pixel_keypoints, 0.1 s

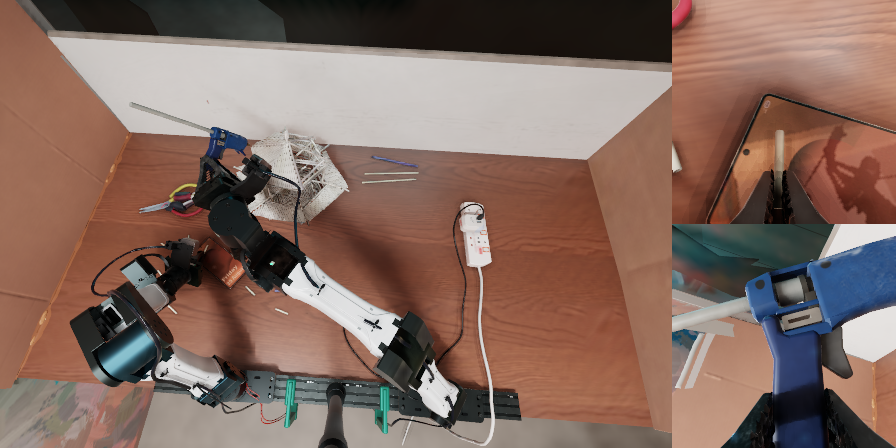R -237 -111 597, -48 -82 32, 31 18 93, 23. L -396 91 930, 25 -45 86, 95 29 -13, 3. Camera 914, 0 -40 -92

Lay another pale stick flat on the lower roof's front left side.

R399489500371409519378415482 L336582492366546493362544491
